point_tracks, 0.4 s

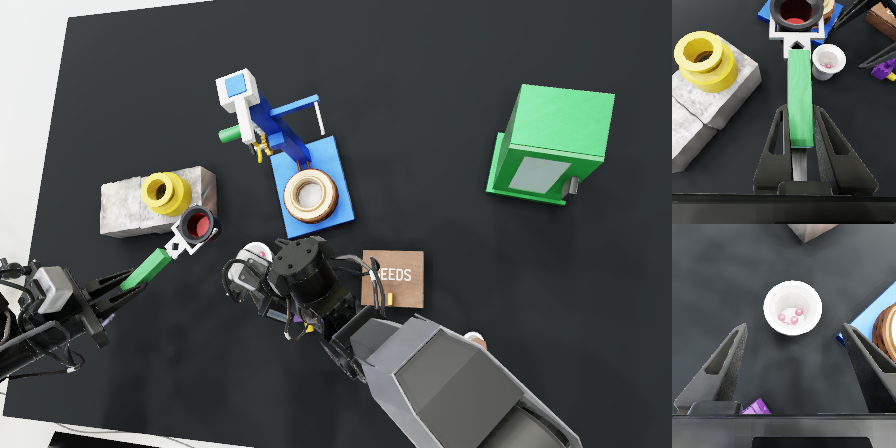R -104 67 679, -57 -24 78, 45 -89 6, 76. L -289 82 641, 74 -45 50, 64 70 -31, 18. Camera 703, -23 -18 -96
0: (309.2, 297.0, 0.585)
1: (253.0, 296.2, 0.676)
2: (282.1, 239.6, 0.681)
10: (46.0, 328.9, 0.581)
11: (141.5, 291.3, 0.635)
12: (128.4, 271.6, 0.646)

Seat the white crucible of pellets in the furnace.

0: (309.0, 297.1, 0.585)
1: (252.5, 296.8, 0.676)
2: (282.2, 239.2, 0.681)
10: (9.8, 346.8, 0.582)
11: (99.7, 294.0, 0.644)
12: (91.5, 285.2, 0.650)
